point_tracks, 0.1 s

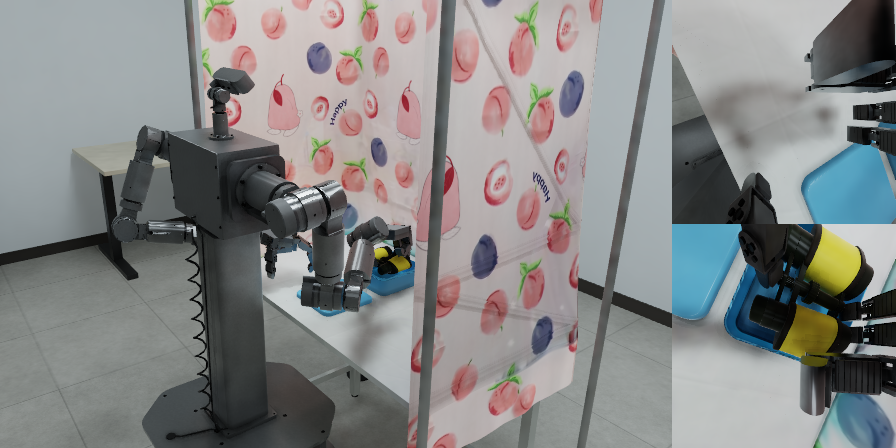R 172 115 1968, -7 91 42, -89 14 -44, 87, tips -58 -46 147, -87 -146 147, -64 -168 144, -6 -90 63. L -166 149 1971, -6 99 12, 74 -3 67, 123, tips -62 50 146, -91 186 128, -72 216 121, -11 105 32. Camera 874, 0 -94 -34
0: (391.6, 226.0, 1.918)
1: (401.1, 256.0, 1.992)
2: (373.8, 261.2, 1.944)
3: (-0.058, -0.046, 0.147)
4: (-0.087, -0.146, 0.147)
5: (-0.064, -0.168, 0.144)
6: (-0.006, -0.090, 0.063)
10: (288.0, 233.1, 1.957)
11: (302.9, 266.9, 2.019)
12: (268.5, 270.6, 1.924)
13: (-0.062, 0.050, 0.146)
14: (-0.091, 0.186, 0.128)
15: (-0.072, 0.216, 0.121)
16: (-0.011, 0.105, 0.032)

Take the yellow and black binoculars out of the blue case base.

0: (392.0, 217.5, 1.906)
1: (398.3, 248.3, 1.976)
2: (377.9, 252.3, 1.940)
3: (-0.057, -0.046, 0.147)
6: (-0.006, -0.090, 0.064)
10: (288.1, 233.9, 1.956)
11: (303.0, 267.9, 2.017)
12: (268.3, 271.3, 1.922)
13: (-0.061, 0.050, 0.146)
